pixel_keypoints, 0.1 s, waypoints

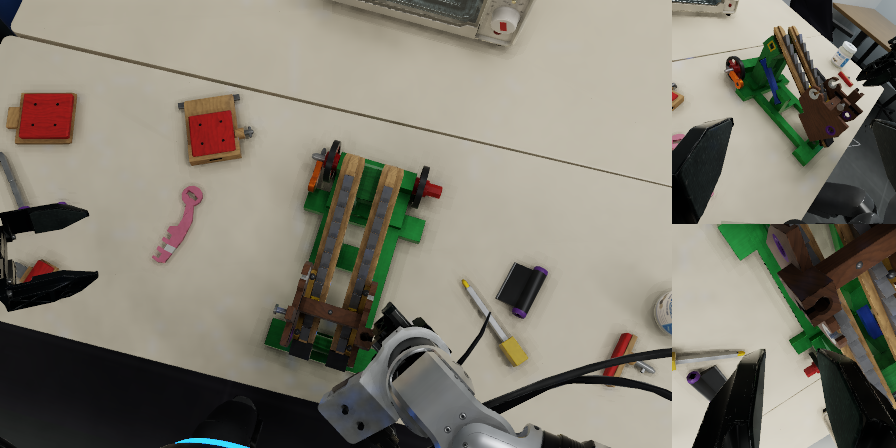R 60 112 650, -8 -8 99, -66 -74 -12, 28. L -242 20 606, 93 -19 31, 36 66 -66, 81. Camera 808, 0 -26 -97

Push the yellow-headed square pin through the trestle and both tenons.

R624723499597732499560629495 L122572500252591497242477503
